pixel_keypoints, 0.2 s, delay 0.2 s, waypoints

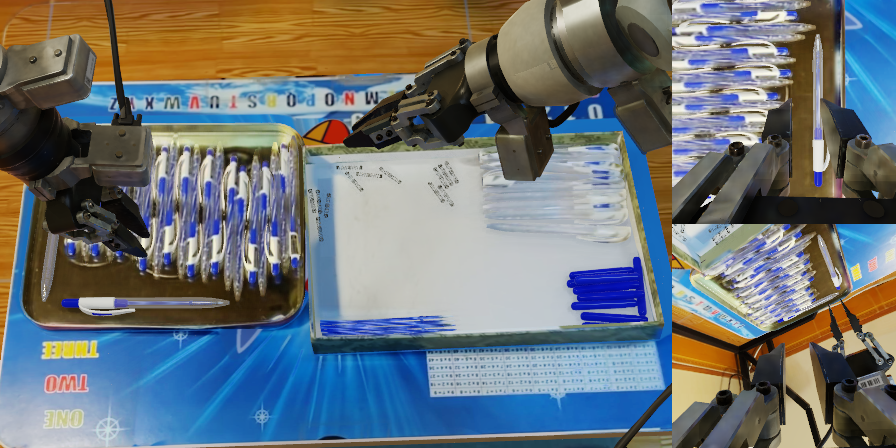R 19 -72 869, -71 24 66, -38 66 -65, 18. L -171 15 954, 38 48 79, 0 85 -52, 19. Camera 916, 0 -51 -86

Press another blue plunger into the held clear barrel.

R643290499533341501514389498 L217315470297465473302402475
